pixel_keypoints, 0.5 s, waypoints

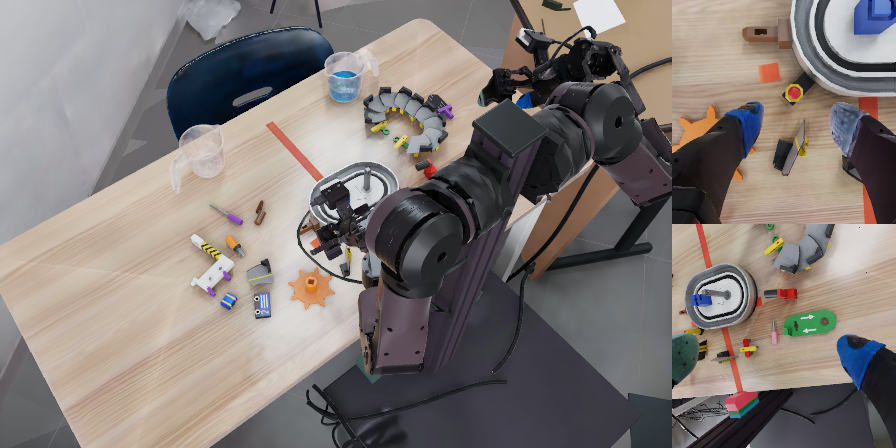R 303 -224 1149, -52 17 84, 84 -7 54, 93. L 1 16 1206, -30 2 95, 84 -46 28, 45. Camera 1105, 0 -53 -85

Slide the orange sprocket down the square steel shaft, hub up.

R715283500641317500684321500 L497590460495581464468603465
